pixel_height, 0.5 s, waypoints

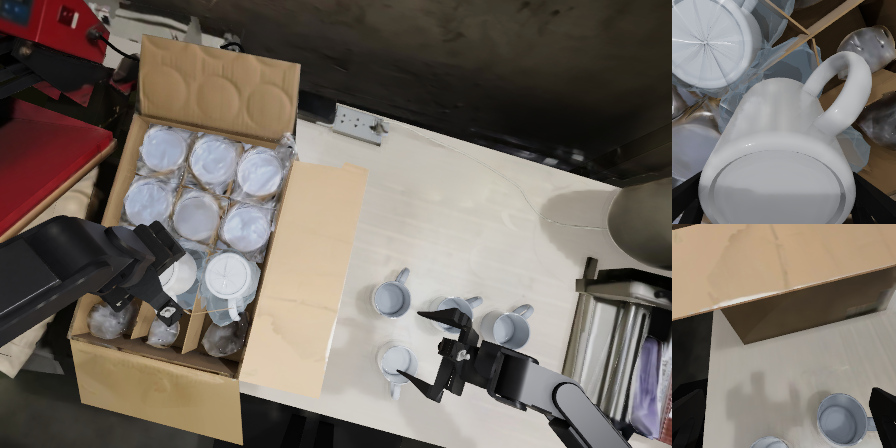R 128 788 -94, -81 52 25, 38 15 91, 99. L -289 718 28, -1 100 -4, -73 -3 -68, 81. Camera 1127, 0 99 14, 100 0 0

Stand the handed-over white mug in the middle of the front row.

R418342343501500504501 L149262440504500499487
